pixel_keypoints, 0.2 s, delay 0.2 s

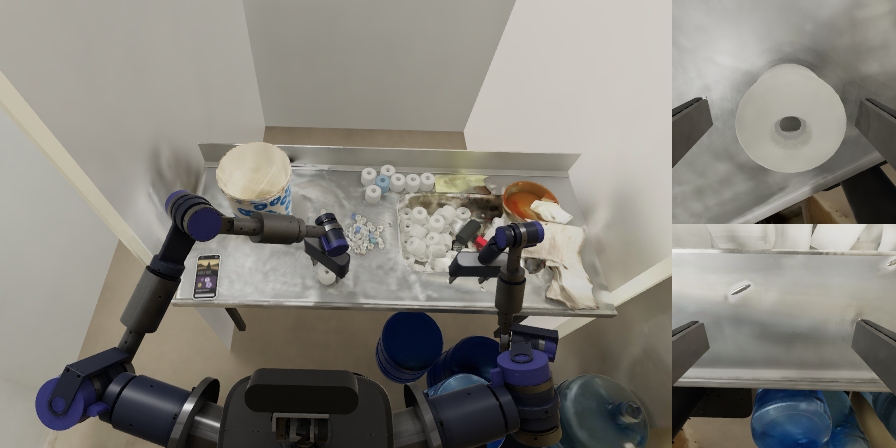R 420 181 1296, -3 48 88, 100 1 3, 90. L -31 155 1324, -1 52 85, 78 54 -32, 90. Camera 1377, 2 -52 -85

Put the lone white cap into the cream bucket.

R642563500 L491545500499579505482561495
